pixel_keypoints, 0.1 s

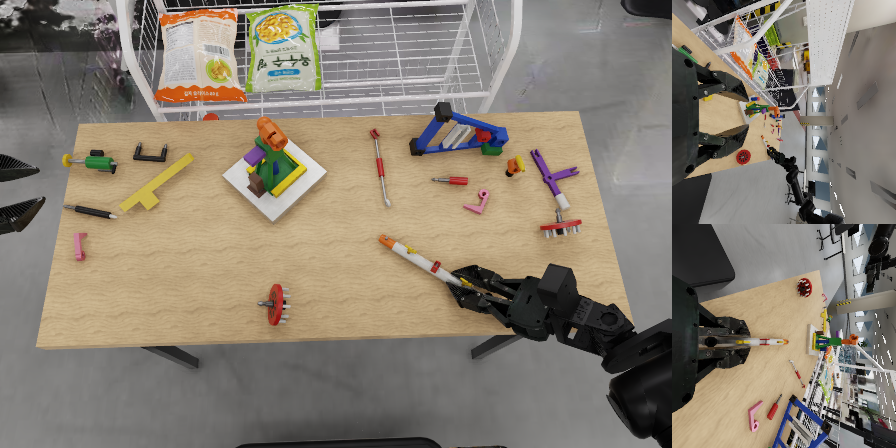R 202 96 858, -72 -24 65, 54 -78 31, 16. L -403 -51 674, 90 -26 34, 38 86 -35, 43. Camera 846, 0 -38 -92

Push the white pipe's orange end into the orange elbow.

R687618482616589487621574481 L118477500206476499198413501
